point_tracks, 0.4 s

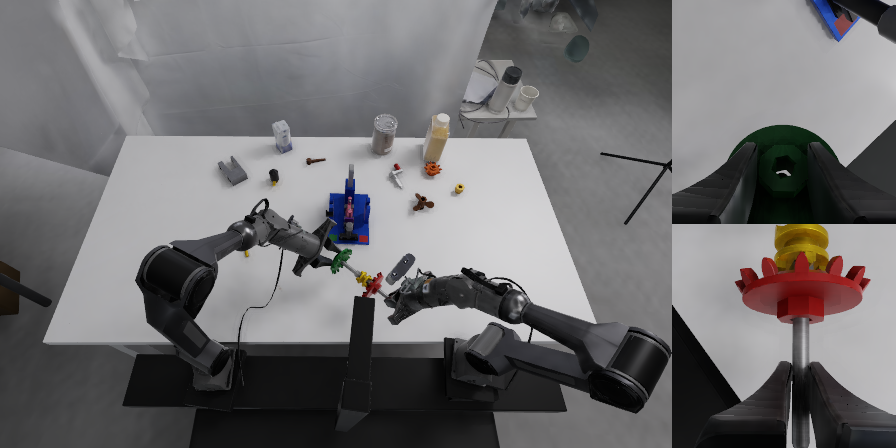R 132 179 866, -51 27 82, 63 -53 56, 10. L -6 80 922, 68 34 65, 56 -81 -16, 26. Camera 927, 2 -52 -85
0: (427.5, 293.7, 0.767)
1: (388.1, 303.3, 0.857)
2: (394.9, 295.3, 0.874)
10: (298.5, 240.9, 0.845)
11: (338.9, 248.3, 0.919)
12: (328.7, 262.9, 0.926)

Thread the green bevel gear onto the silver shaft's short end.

0: (427.5, 293.7, 0.767)
1: (389.2, 301.9, 0.860)
2: (393.9, 296.6, 0.871)
10: (301.9, 243.5, 0.841)
11: (339.3, 254.9, 0.917)
12: (334.9, 261.3, 0.920)
